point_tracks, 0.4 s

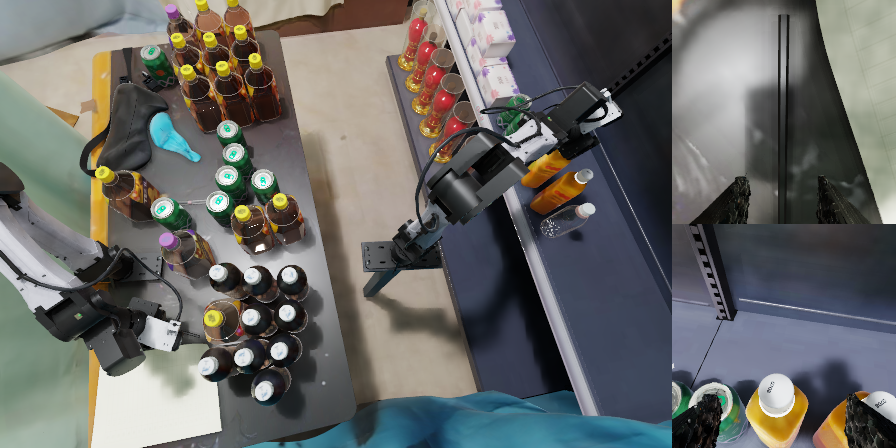R 582 -214 820, 79 -11 60, 35 89 -30, 62. L -408 239 795, 9 35 93, -25 91 -32, 35. Camera 896, 4 -32 -95
0: (560.2, 131.4, 0.748)
1: (571.0, 120.4, 0.833)
2: (590.4, 148.1, 0.808)
10: (125.0, 323.2, 0.683)
11: (154.3, 339.5, 0.787)
12: (164.1, 315.6, 0.804)

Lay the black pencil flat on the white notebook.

0: (560.2, 131.3, 0.748)
1: (570.9, 120.3, 0.833)
2: (590.5, 148.1, 0.808)
10: (133.1, 323.5, 0.710)
11: (161.0, 339.8, 0.812)
12: (170.4, 316.9, 0.830)
